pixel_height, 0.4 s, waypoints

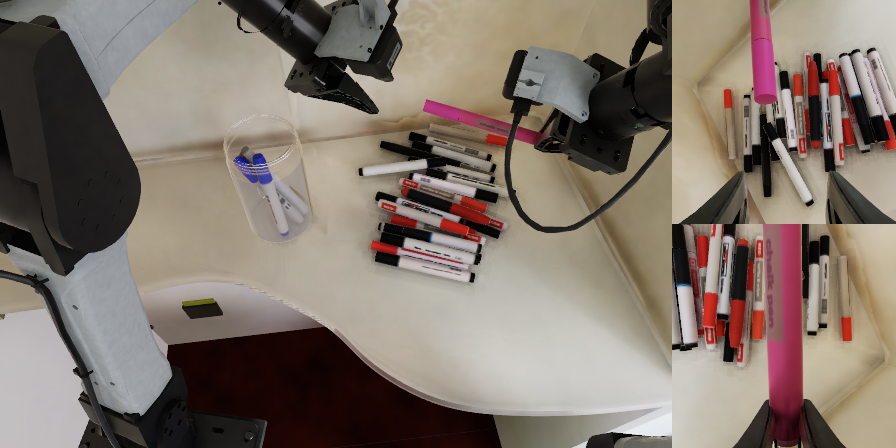R 215 400 373, -27 86 44, 36 -33 87, 14. L 24 366 428, 68 73 -3, -43 37 -82, 40. Camera 600, -5 83 55, 100 6 0

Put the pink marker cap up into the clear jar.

R545136210504500503486 L402089239488498479501
